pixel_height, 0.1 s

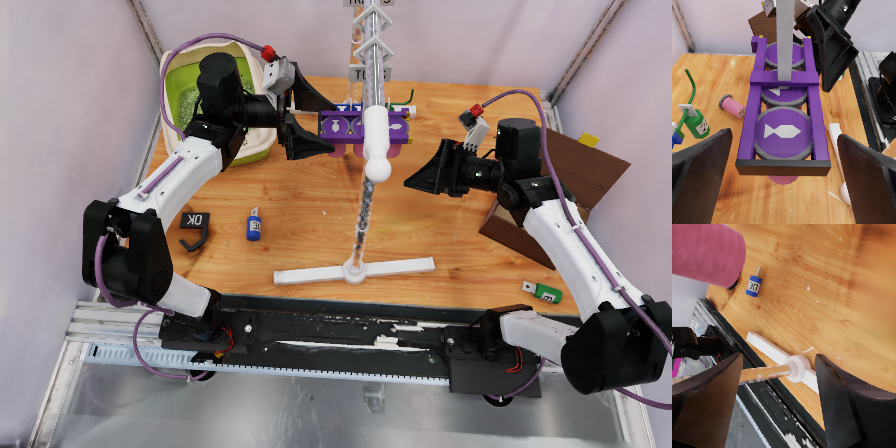R 173 687 449, -75 43 50, 64 66 39, 57. L -6 588 504, 100 0 -1, -1 -1 -100, 87. Camera 921, 1 89 46, 100 -1 0

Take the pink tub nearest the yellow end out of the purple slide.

R425158270549504482499
